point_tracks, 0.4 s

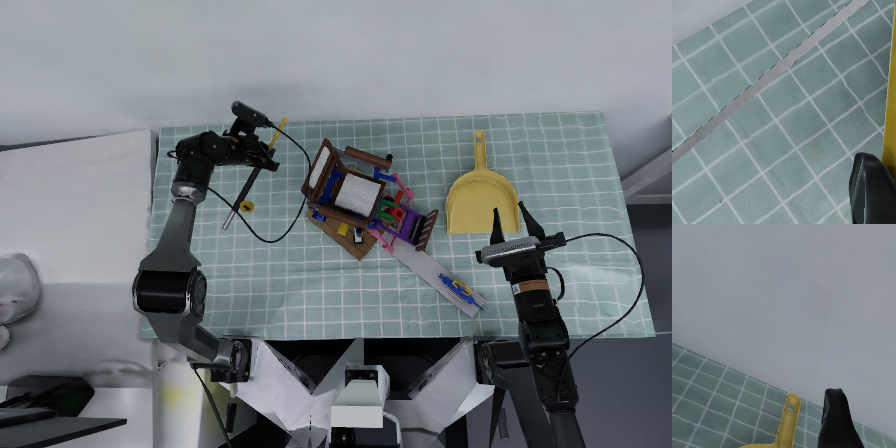R 316 -21 762, -6 -90 44, 88 -26 -41, 37. L -155 -166 957, 40 -15 91, 82 51 -27, 7. Camera 1062, -6 -30 -95
0: (526.8, 275.1, 0.710)
1: (493.7, 216.5, 0.774)
2: (526.4, 208.0, 0.751)
10: (235.9, 150.7, 0.848)
11: (272.7, 153.9, 0.953)
12: (263.7, 148.5, 0.961)

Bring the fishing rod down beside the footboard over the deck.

0: (523.0, 272.4, 0.711)
1: (489.2, 213.3, 0.771)
2: (520.9, 202.8, 0.740)
10: (236.7, 157.1, 0.807)
11: (279.0, 156.8, 0.905)
12: (272.2, 152.6, 0.912)
